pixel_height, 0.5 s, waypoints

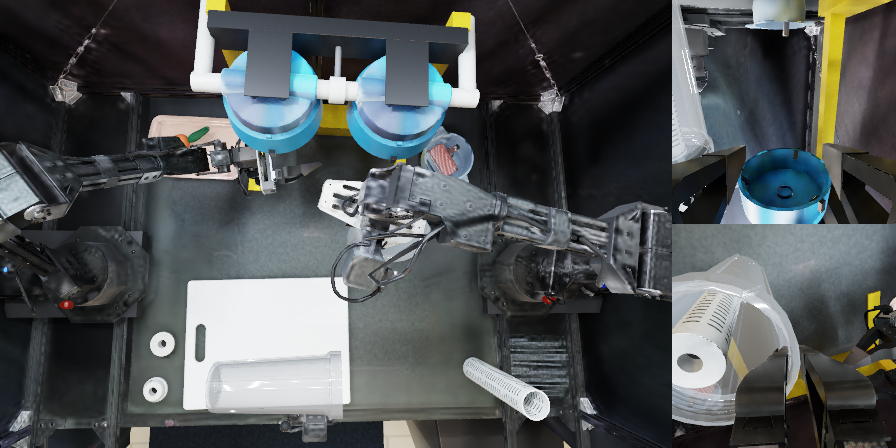R 67 593 99, -11 99 3, -97 -11 24, 8. L -8 675 242, 99 0 13, -13 -1 99, 60. Camera 856, 5 99 14, 100 -5 0

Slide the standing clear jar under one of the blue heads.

R357216257499498498524 L313149181500500500501
